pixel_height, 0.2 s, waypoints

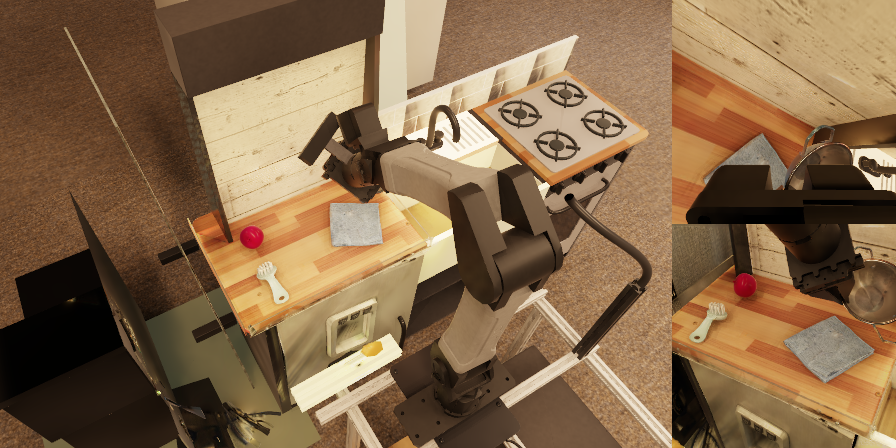R 51 756 667, -25 76 60, 56 -40 73, 4. Camera 860, 0 79 61, 100 0 0

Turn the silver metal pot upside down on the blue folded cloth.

R360183130504532539496
